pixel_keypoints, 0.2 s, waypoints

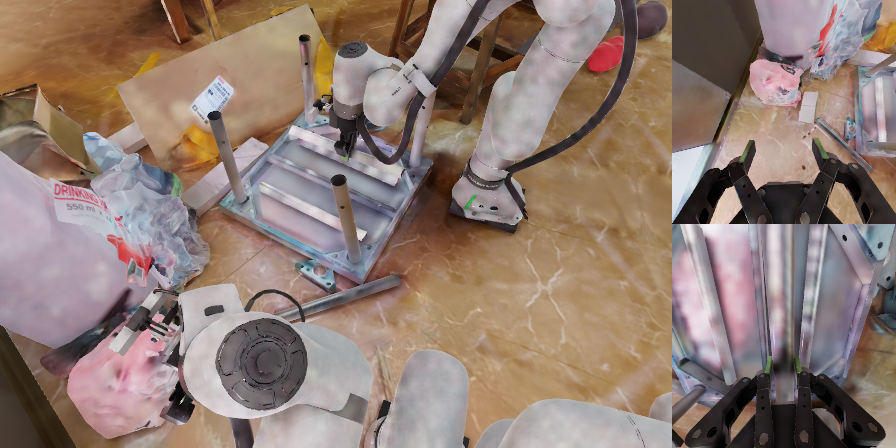R 37 -216 1194, -1 55 84, 46 -74 49, 32. L -210 210 593, -46 30 84, 40 -77 50, 85. Camera 1024, 0 -54 -84

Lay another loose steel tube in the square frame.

R506359534503405538506398525 L377707500381659502340762498
